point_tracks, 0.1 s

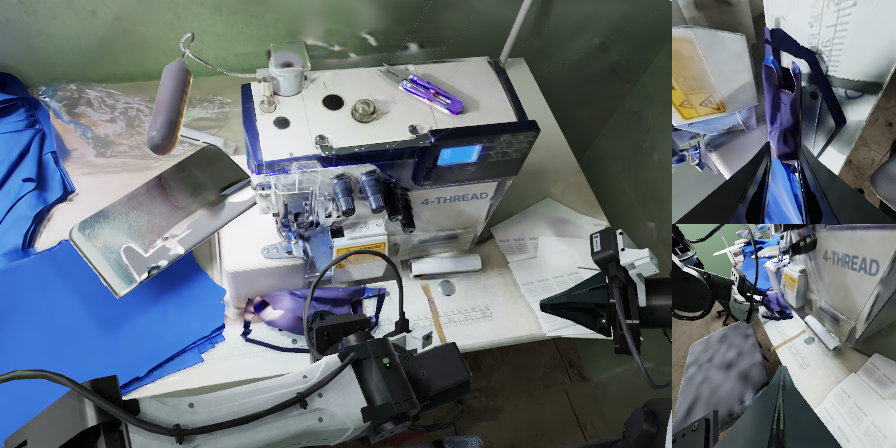R 262 99 663, -90 9 43, 25 -70 67, 0. L -16 132 700, -29 -28 91, 4 95 31, 29. Camera 709, 8 -52 -85
0: (667.4, 303.0, 0.612)
1: (552.8, 312.4, 0.656)
2: (552.5, 299.1, 0.669)
10: (353.6, 378.1, 0.591)
11: (324.4, 344.1, 0.708)
12: (322.7, 310.1, 0.693)

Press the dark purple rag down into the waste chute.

0: (667.4, 302.9, 0.611)
1: (552.7, 312.3, 0.656)
2: (552.4, 299.0, 0.669)
10: (359.1, 392.0, 0.562)
11: (331.2, 355.8, 0.681)
12: (328.3, 319.6, 0.666)
